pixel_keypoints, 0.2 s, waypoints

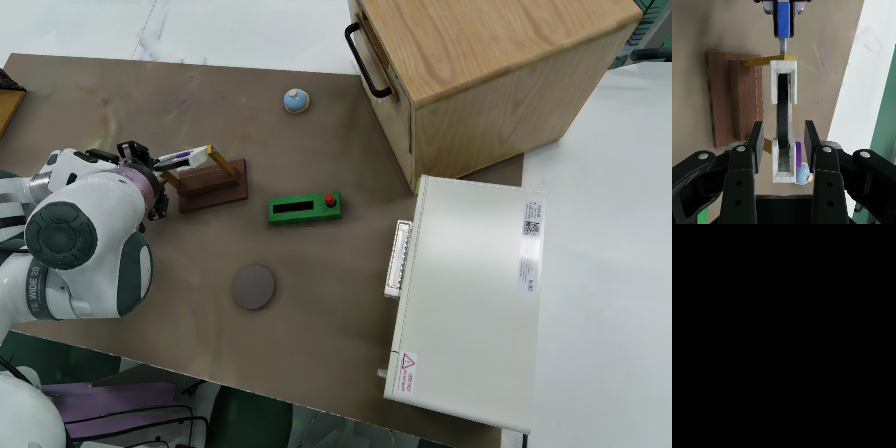R -335 -97 723, -14 -33 94, -22 -91 -35, 36. L -437 -118 844, 97 -22 -10, -24 -91 -34, 15. Camera 810, -18 -33 -93

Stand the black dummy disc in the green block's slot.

R300446503328446504316400501 L252439500299413503304426497
